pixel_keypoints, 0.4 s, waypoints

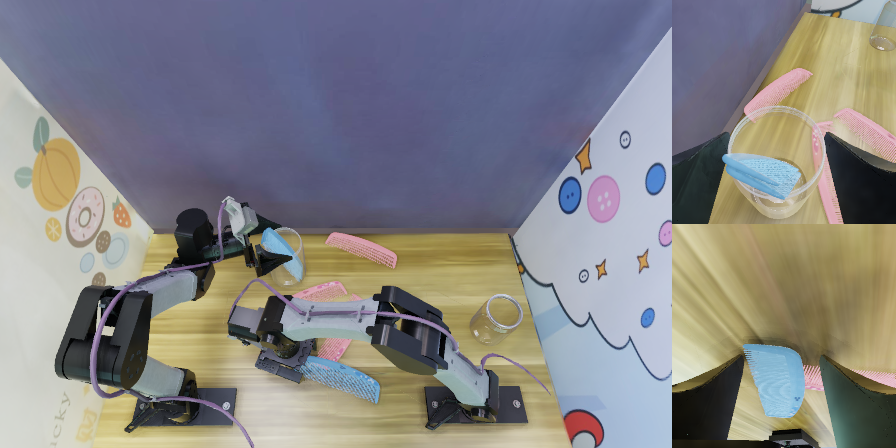R -71 314 914, 0 55 84, 34 -79 51, 68. L -124 39 912, 94 -23 27, 34 78 -52, 85. Camera 951, 1 -55 -84

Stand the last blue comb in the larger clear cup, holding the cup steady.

R466686496466726506475691487 L392545501451550505440501498
